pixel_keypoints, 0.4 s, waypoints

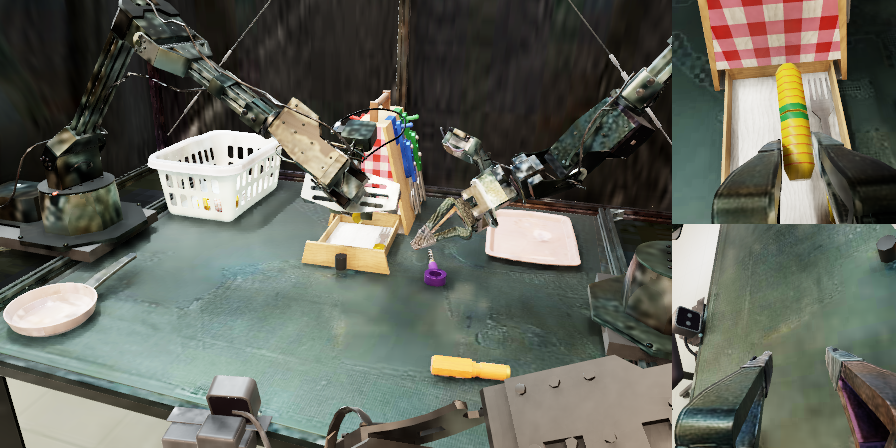R 117 24 754, -87 47 16, 25 15 96, 37. L 39 -18 939, 24 25 94, 95 13 -28, 19. Camera 432, 0 -92 -40

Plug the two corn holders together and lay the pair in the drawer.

R667464500584523497588530503 L508461508529491511518489505
